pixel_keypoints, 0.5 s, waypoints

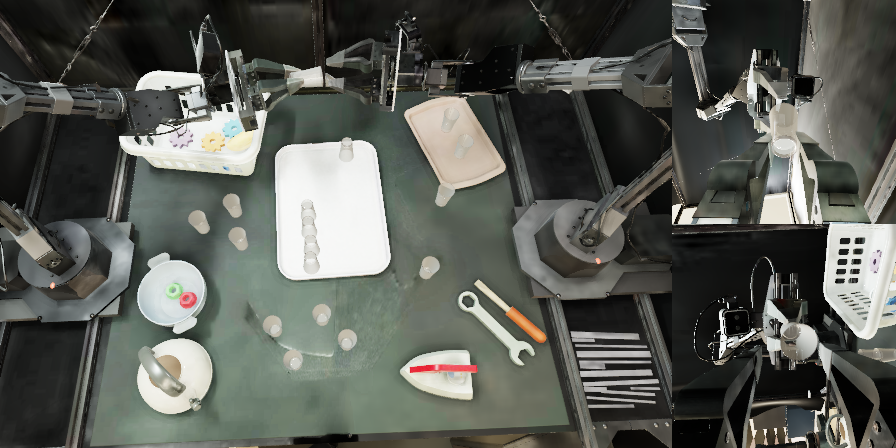R -3 -253 753, -99 -9 10, 6 41 91, 52. L -67 -244 753, 97 -24 -2, -21 -87 45, 26. Camera 842, 0 -41 -91

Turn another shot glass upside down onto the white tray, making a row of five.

R576263450498271511518310508 L335279427408277500413295493
